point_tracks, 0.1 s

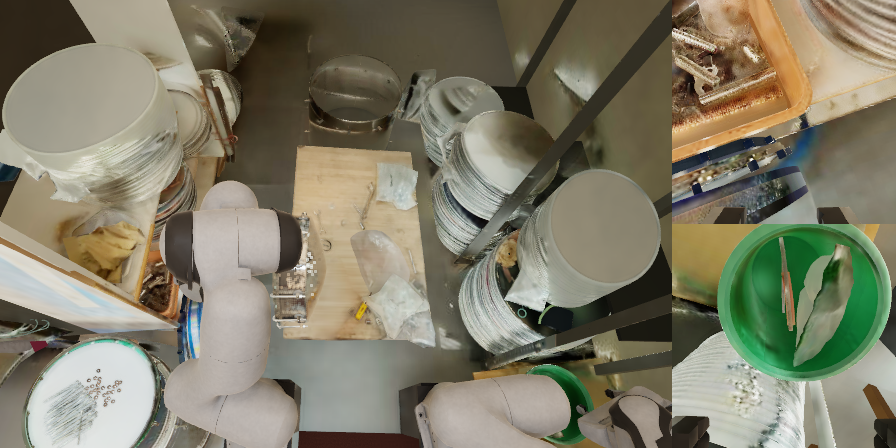R 670 457 997, -20 0 98, -91 36 -19, 78. L -423 104 1174, -28 35 89, 29 -85 43, 33. Camera 1205, 0 -44 -90
0: (642.0, 425.1, 0.880)
1: (611.6, 393.1, 1.007)
2: (581.5, 410.1, 0.988)
10: (194.3, 246.2, 1.067)
11: (200.1, 250.5, 1.185)
12: (192.3, 266.1, 1.162)

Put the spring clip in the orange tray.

0: (642.9, 421.8, 0.870)
1: (613.0, 392.4, 0.997)
2: (582.6, 409.5, 0.979)
10: (203.3, 234.8, 1.073)
11: (217.3, 239.3, 1.198)
12: (202.8, 260.3, 1.165)
